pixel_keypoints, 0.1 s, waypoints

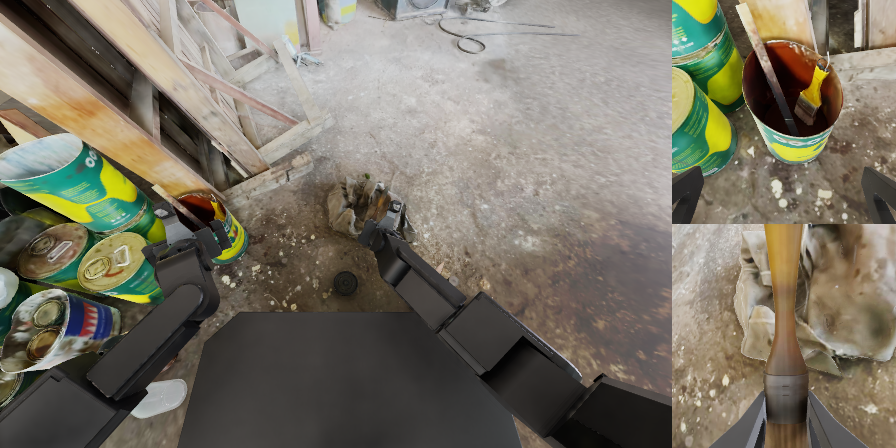R 103 14 687, -15 -25 96, 91 35 23, 24. L -330 32 524, -46 -26 85, 86 -39 34, 99. Base. Camera 785, 0 -50 -86

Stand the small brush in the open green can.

R546527496528503495534506488 L355536491384498484349514523 B500500500
